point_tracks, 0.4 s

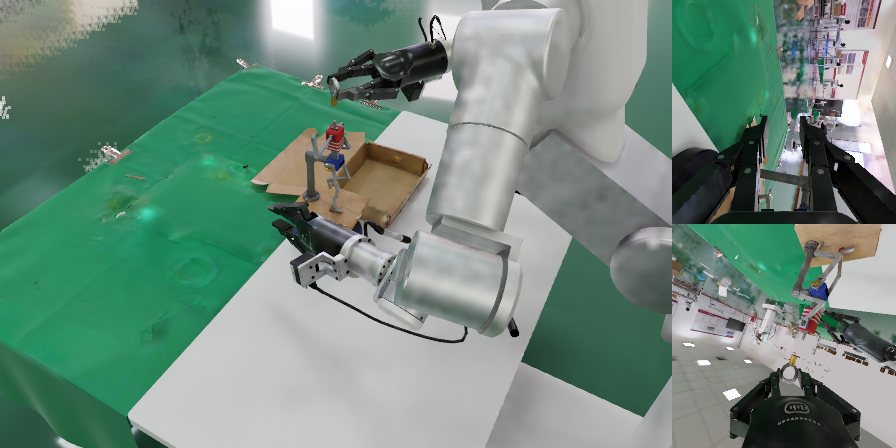R 5 -267 1180, -89 33 -32, 44 82 -37, 36. L -114 -16 1199, -63 -30 71, -15 -85 -50, 30. Camera 1033, 0 -73 -68
0: (392.0, 71.0, 1.219)
1: (332.5, 75.8, 1.190)
2: (345.3, 97.0, 1.169)
10: (315.5, 234.9, 1.113)
11: (275.7, 204.7, 1.186)
12: (280.8, 226.7, 1.211)

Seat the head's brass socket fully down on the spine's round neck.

0: (393.1, 79.7, 1.223)
1: (334.5, 85.8, 1.197)
2: (343.5, 101.5, 1.178)
10: (315.5, 234.9, 1.113)
11: (275.7, 204.8, 1.186)
12: (280.8, 226.6, 1.211)
